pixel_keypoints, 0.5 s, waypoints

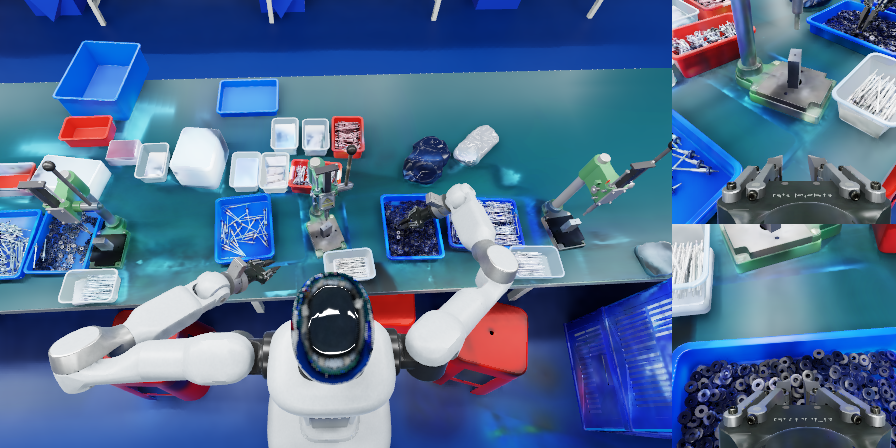R 259 10 1541, -62 34 71, 4 -88 46, 13. L -215 145 1356, 50 -16 85, 73 61 -31, 27. Camera 1407, 2 -47 -88

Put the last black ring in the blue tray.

R586488499563511497563495501 L418574500446569499435553501
